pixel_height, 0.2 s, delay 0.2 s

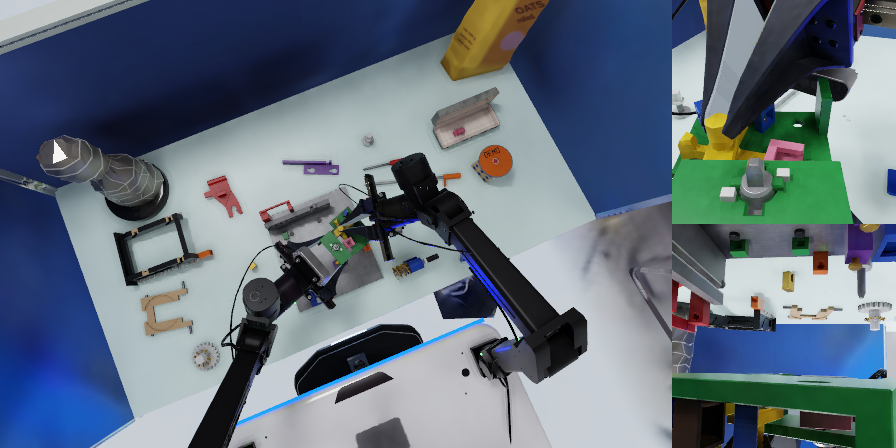R 18 798 115, -83 52 -18, 22 0 -98, 10. L -9 818 67, 72 26 64, 66 0 -75, 68. Camera 968, 0 99 15, 100 0 0

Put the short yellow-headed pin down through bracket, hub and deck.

R344227171500500501515 L331252148499499500459
